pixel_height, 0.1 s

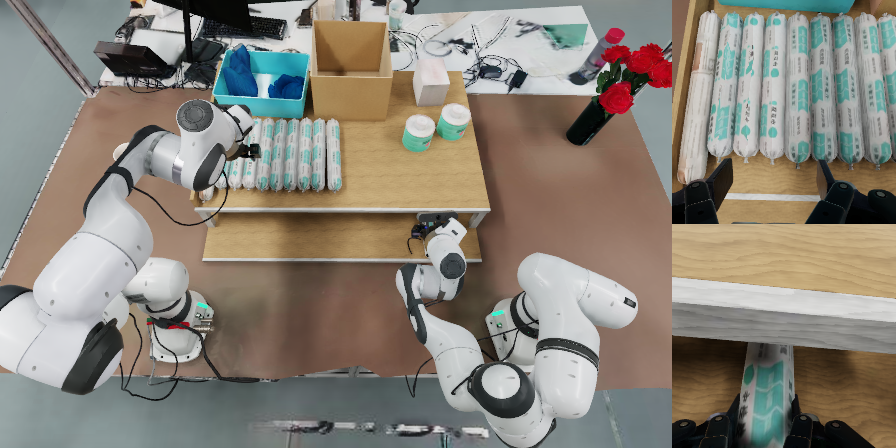R 316 1184 602, 4 69 72, 100 -7 2, 39. L -277 866 655, 0 91 40, 100 1 0, 71. Camera 1223, -1 89 45, 100 1 0

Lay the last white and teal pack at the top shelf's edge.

R429229045500507500461 L241157357500500500499
